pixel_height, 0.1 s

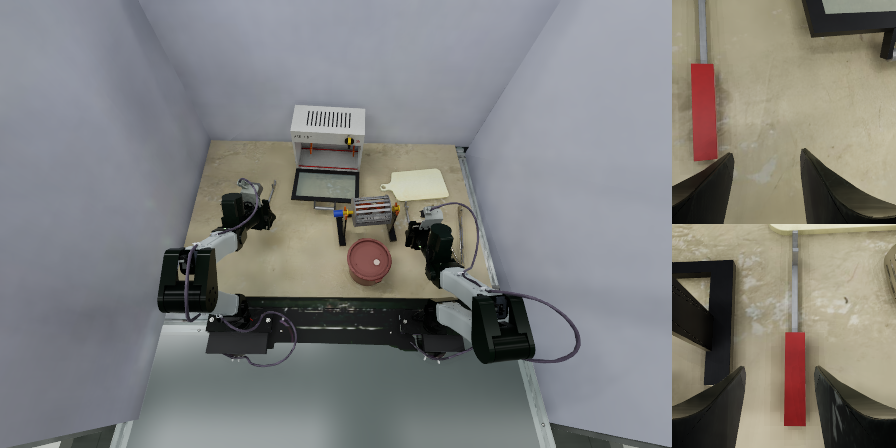R 293 905 454, -10 45 89, 100 4 9, 47. L -226 902 509, 35 56 76, 94 -22 -27, 46. Camera 979, 2 88 47, 100 -2 0

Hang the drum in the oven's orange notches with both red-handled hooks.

R417235063497503495501 L260212077516489517499
